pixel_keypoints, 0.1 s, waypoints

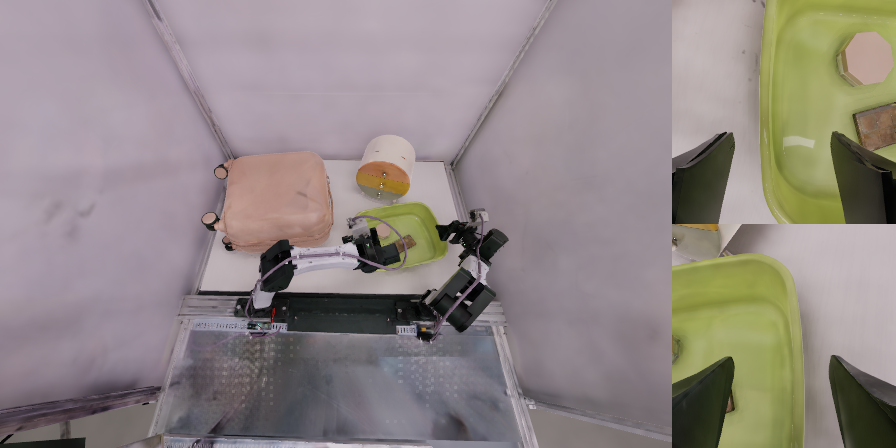R 434 6 954, -25 -70 67, 96 -6 28, 64. L 98 74 911, -6 -43 90, 95 -30 -8, 64. Camera 969, 0 -49 -87

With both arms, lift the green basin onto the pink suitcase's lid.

R628537500601503500618501500 L530555501535523500515531498
